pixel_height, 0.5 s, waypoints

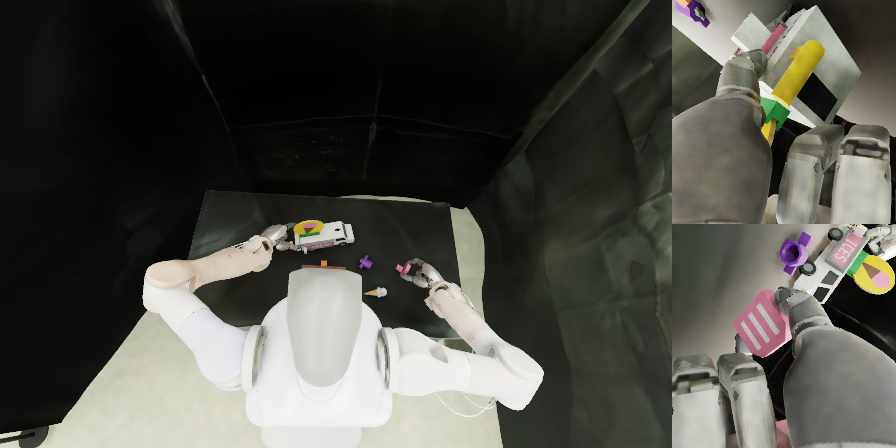R 315 1159 347, -73 64 24, -50 -27 -82, 43, tips -50 -72 201, -47 -127 201, -22 -78 98, -3 -80 91, 16 -86 80. L -149 1137 480, 58 81 9, -17 2 99, 73, tips -54 57 198, -54 146 198, -25 79 97, -3 80 94, 15 86 83. Camera 1219, 2 90 44, 100 -2 0

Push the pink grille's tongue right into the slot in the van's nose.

R399263070503474508481t500500500i500501500 L296239081500500500481t500500500r500500500
